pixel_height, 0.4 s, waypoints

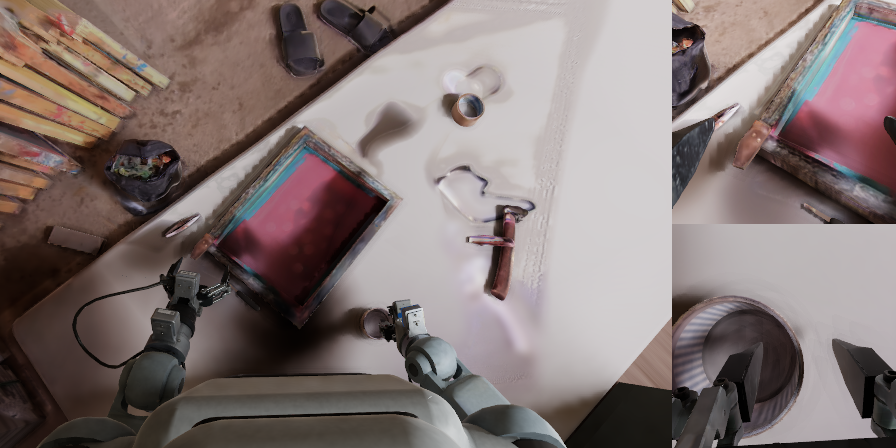R 238 1145 34, -6 95 31, 98 0 19, 48. L -218 966 153, 11 59 80, 99 1 -15, 101. Camera 1181, 8 97 25, 100 -8 0

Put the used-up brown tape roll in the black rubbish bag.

R391318035500500500456
